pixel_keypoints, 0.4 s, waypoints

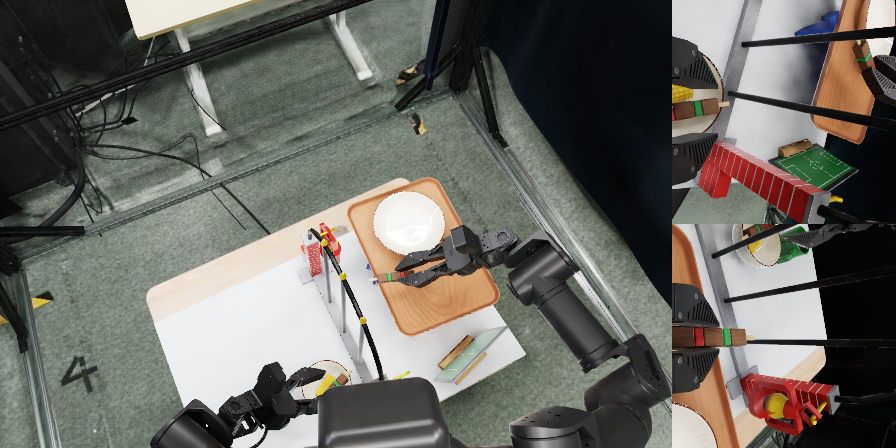R 155 117 1255, -80 34 49, -11 -89 44, 21. L -21 353 1197, 70 -8 71, 58 64 -50, 43. Camera 1359, -2 -44 -90

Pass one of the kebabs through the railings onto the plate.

R620523514573538526574526519 L445806480491787496468752490
